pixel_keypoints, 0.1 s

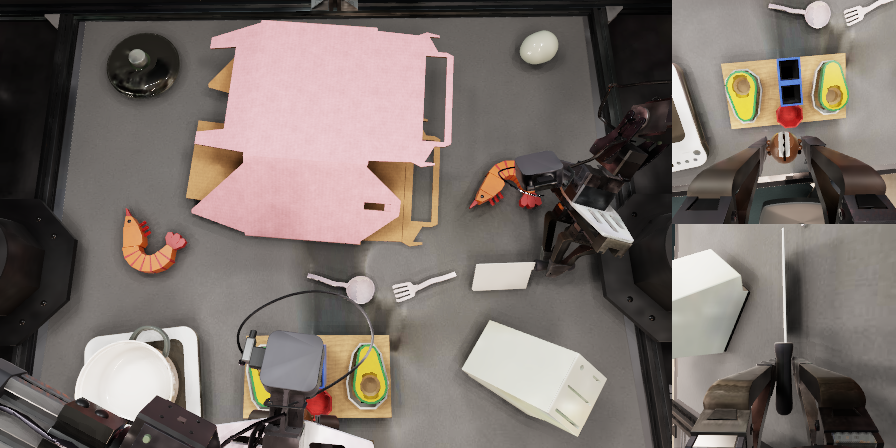R 293 58 672, -30 79 53, -3 -56 83, 11. L -39 213 520, 7 7 100, 100 7 -7, 29. Camera 698, -1 -24 -97

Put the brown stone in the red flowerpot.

R767465502720581503715567491 L462858534482794530464793524
